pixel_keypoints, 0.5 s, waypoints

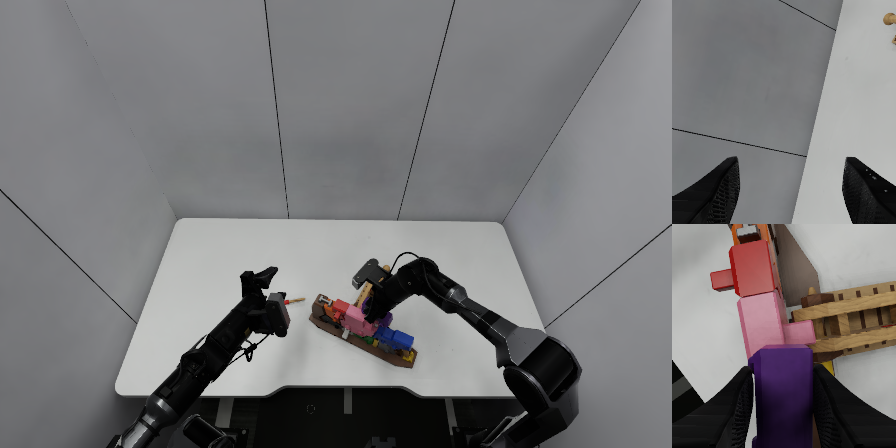R 91 206 867, -33 49 81, 58 -57 58, 30. L -130 130 755, 38 -44 81, 22 90 38, 56. Camera 970, 2 -63 -77

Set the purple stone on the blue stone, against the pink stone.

R557619518538647526540637506 L389694481437662476415616504
